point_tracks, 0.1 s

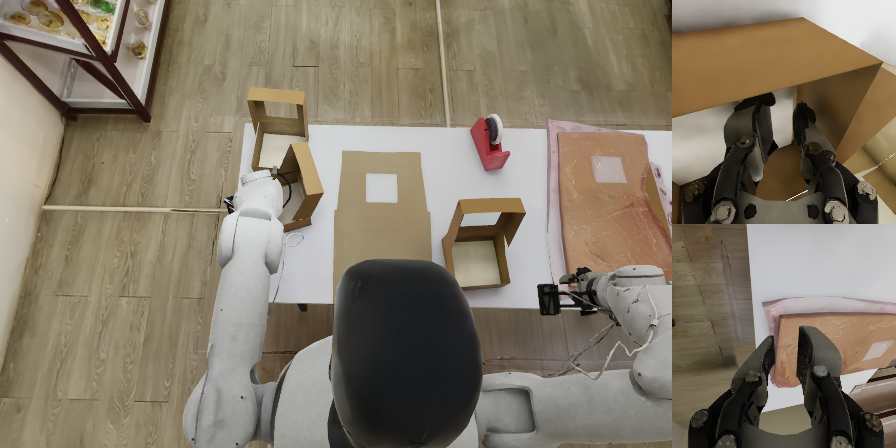R 562 152 1040, -2 9 100, -8 -99 9, 19. L -202 -95 1331, -6 -6 100, -29 -95 -7, 15. Camera 1252, 0 -33 -94
0: (601.2, 290.3, 0.920)
1: (570.9, 295.6, 1.038)
2: (568.8, 279.1, 1.042)
10: (266.2, 192.7, 1.211)
11: (268.5, 187.7, 1.329)
12: (271.9, 198.7, 1.332)

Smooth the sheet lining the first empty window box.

0: (601.2, 290.2, 0.920)
1: (570.9, 295.7, 1.038)
2: (568.8, 279.0, 1.042)
10: (264.9, 192.3, 1.197)
11: (267.4, 187.5, 1.315)
12: (270.9, 198.4, 1.318)
